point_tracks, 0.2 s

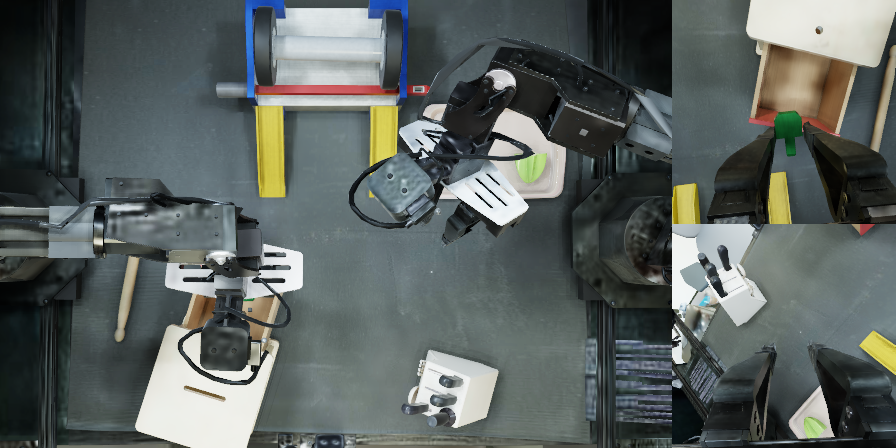R 117 6 632, -15 63 76, -58 -68 45, 27. L -117 79 707, -6 35 93, -100 -2 -6, 25. Camera 854, 1 -3 -100
0: (471.9, 153.6, 0.540)
1: (450.8, 243.2, 0.621)
2: (423.8, 215.7, 0.642)
10: (236.1, 257.5, 0.595)
11: (228.5, 284.4, 0.706)
12: (263.6, 284.8, 0.709)

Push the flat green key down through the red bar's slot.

0: (468.1, 161.0, 0.528)
1: (446.0, 244.2, 0.617)
2: (419.4, 214.6, 0.635)
10: (249.5, 238.3, 0.596)
11: (243.9, 275.8, 0.703)
12: (270.1, 275.5, 0.706)
